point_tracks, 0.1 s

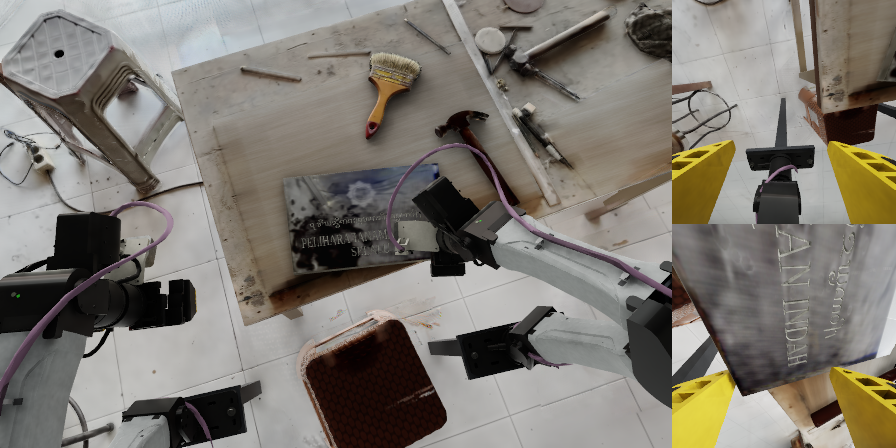R 204 24 816, 0 3 100, -3 -100 3, 92. L -286 128 642, -1 22 97, 99 -12 4, 94. Camera 817, 0 -29 -96
0: (457.6, 236.7, 0.696)
1: (441.0, 265.0, 0.815)
2: (438.9, 207.9, 0.818)
10: (111.1, 304.4, 0.525)
11: (188.3, 302.4, 0.644)
12: (113.5, 311.8, 0.640)

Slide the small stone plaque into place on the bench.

0: (455.1, 206.9, 0.699)
1: (436.7, 231.8, 0.824)
2: (430.6, 175.1, 0.812)
10: (111.1, 304.4, 0.525)
11: (188.3, 302.5, 0.644)
12: (113.5, 311.9, 0.640)
